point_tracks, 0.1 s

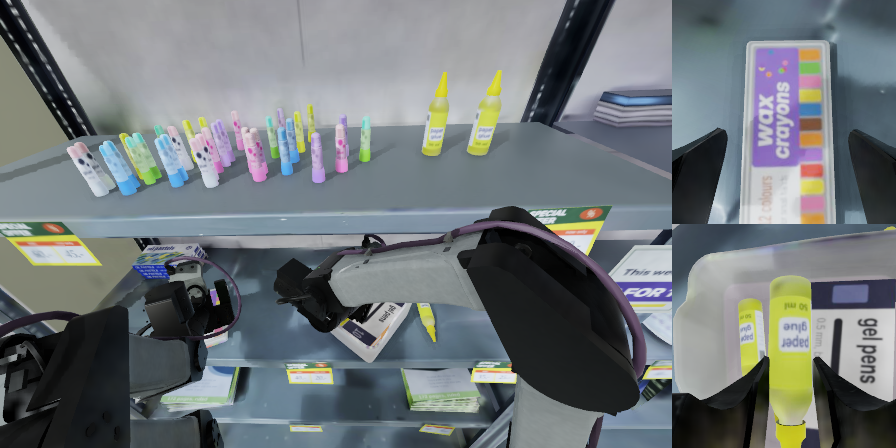R 59 157 573, 49 -7 87, 79 46 -41, 29. L -310 205 611, -30 -18 94, 94 -20 26, 85. Camera 557, -3 -82 -57
0: (336.0, 314.7, 0.469)
1: (353.3, 288.1, 0.583)
2: (371.6, 300.6, 0.563)
10: (195.3, 339.9, 0.499)
11: (229.4, 303.5, 0.625)
12: (181.8, 316.2, 0.597)

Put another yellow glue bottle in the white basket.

0: (332.0, 307.5, 0.494)
1: (350.8, 282.4, 0.605)
2: (363.6, 292.4, 0.592)
10: (195.3, 339.9, 0.499)
11: (229.7, 303.4, 0.625)
12: (181.5, 316.3, 0.597)
